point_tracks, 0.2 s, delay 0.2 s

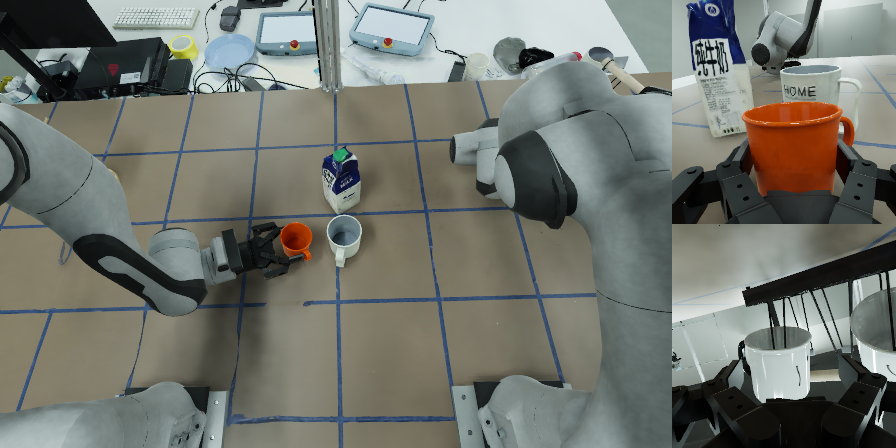R 630 -207 821, 100 -4 2, -5 -97 22, 85. L -104 48 788, 94 -25 25, 33 88 -35, 67. Camera 780, -4 -41 -91
0: (531.4, 146.9, 0.818)
1: (580.8, 163.8, 0.809)
2: (572.2, 127.0, 0.832)
10: (246.7, 256.3, 0.758)
11: (299.7, 258.9, 0.773)
12: (289.9, 227.7, 0.803)

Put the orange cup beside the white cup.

0: (537.8, 146.8, 0.802)
1: (588.5, 164.4, 0.792)
2: (579.4, 127.0, 0.817)
10: (246.4, 255.9, 0.756)
11: (298.2, 254.5, 0.775)
12: (290.9, 231.2, 0.797)
